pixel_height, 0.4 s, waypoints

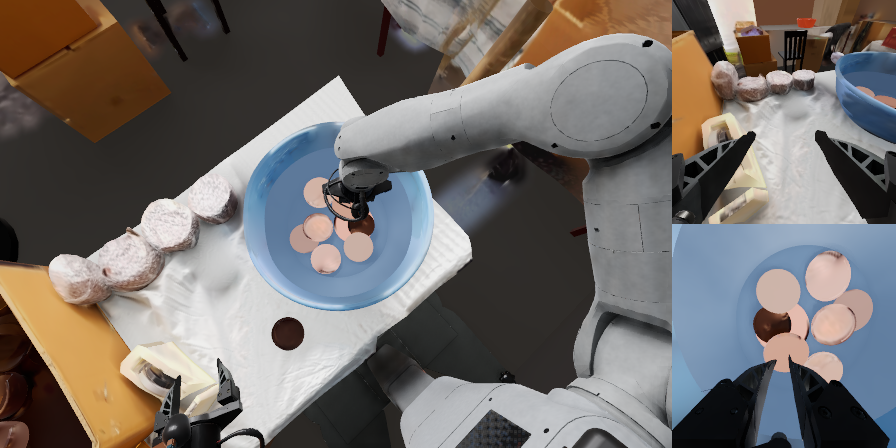R 45 746 257, 0 100 0, -100 0 -5, 23. L -263 663 -113, -32 59 74, 91 -1 40, 82. Camera 831, 0 97 26, 100 0 0

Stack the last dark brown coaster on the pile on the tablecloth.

R357208077500498500541
